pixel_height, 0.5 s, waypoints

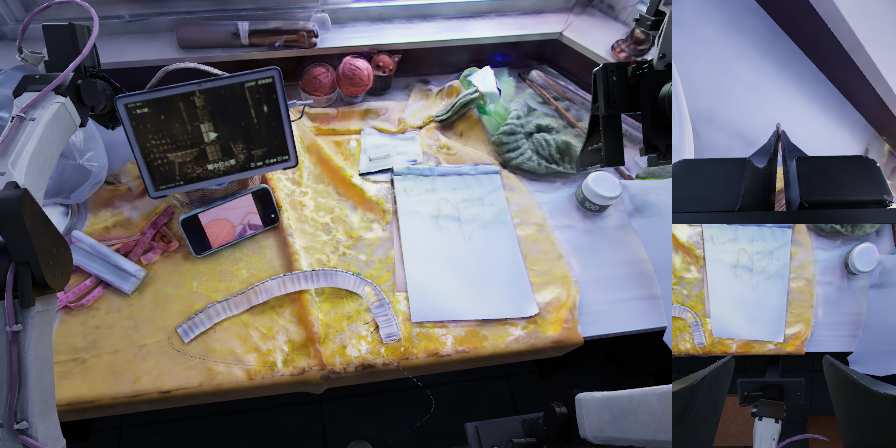R 335 400 319, -7 86 50, 99 2 12, 87. L -388 648 613, -20 70 68, 63 -43 64, 3. Camera 711, 2 87 49, 100 -2 0

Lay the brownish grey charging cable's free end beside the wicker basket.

R620157311500500500500 L114095104506496502497
